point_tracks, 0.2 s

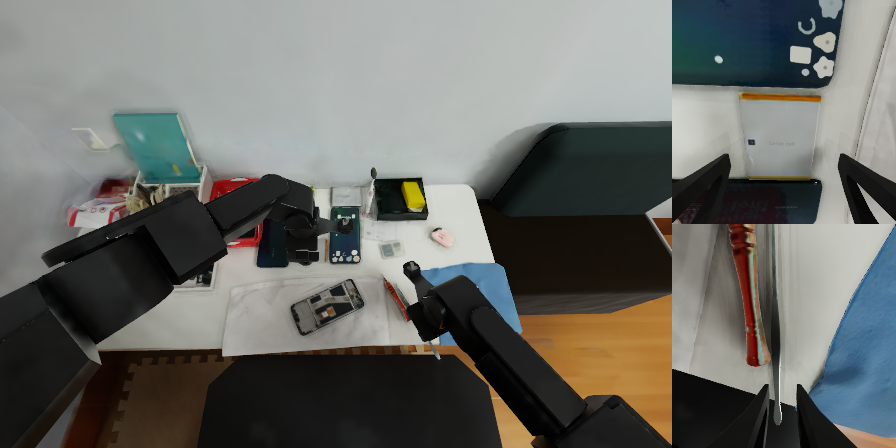R 188 206 619, 1 51 86, 90 -37 21, 21. L -70 52 708, 1 51 86, 2 86 -51, 84. Base. Camera 669, 0 -50 -86
0: (444.1, 307.5, 0.516)
1: (418.3, 327.7, 0.614)
2: (434.7, 319.1, 0.623)
10: (300.9, 219.3, 0.605)
11: (305.7, 266.3, 0.681)
12: (307.3, 227.1, 0.735)
base: (0.000, 0.000, 0.000)

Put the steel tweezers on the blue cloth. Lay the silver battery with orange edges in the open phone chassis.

0: (442.1, 308.9, 0.515)
1: (415.8, 329.1, 0.613)
2: (432.6, 320.6, 0.622)
10: (301.4, 219.8, 0.609)
11: (306.1, 266.7, 0.685)
12: (307.6, 227.6, 0.738)
